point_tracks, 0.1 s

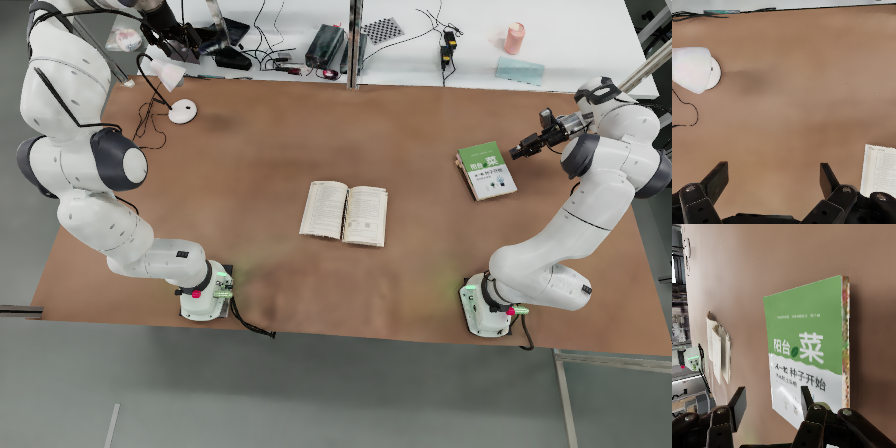R 712 -280 1227, -77 38 50, 59 16 79, 56. L -463 -512 934, 6 29 95, 99 10 -9, 87. Camera 1190, 0 -34 -94
0: (546.8, 138.7, 1.166)
1: (512.0, 151.0, 1.197)
2: (514.5, 157.4, 1.257)
10: (160.9, 19.9, 0.819)
11: (201.3, 57.3, 0.929)
12: (168.0, 55.5, 0.939)

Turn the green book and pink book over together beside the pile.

0: (546.8, 140.2, 1.180)
1: (512.8, 152.0, 1.205)
2: (514.3, 158.5, 1.267)
